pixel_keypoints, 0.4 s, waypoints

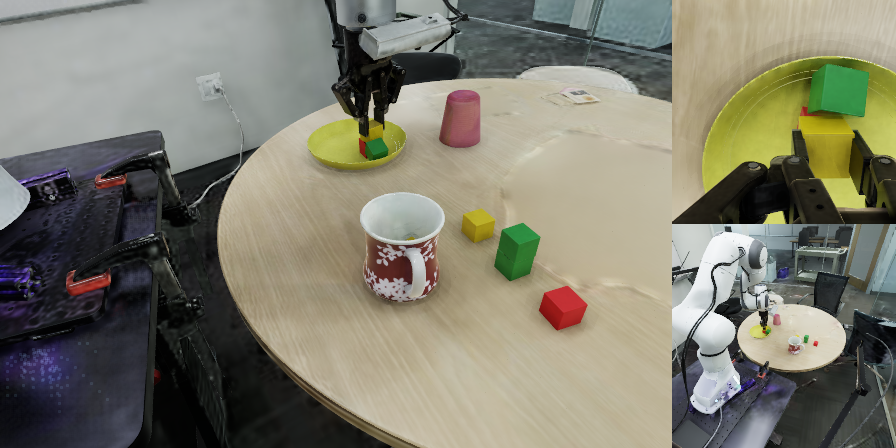R 62 -172 731, 8 79 61, -84 38 -39, 30. Camera 375, -9 -79 -61

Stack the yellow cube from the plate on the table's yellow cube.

R533200433540315432531319448
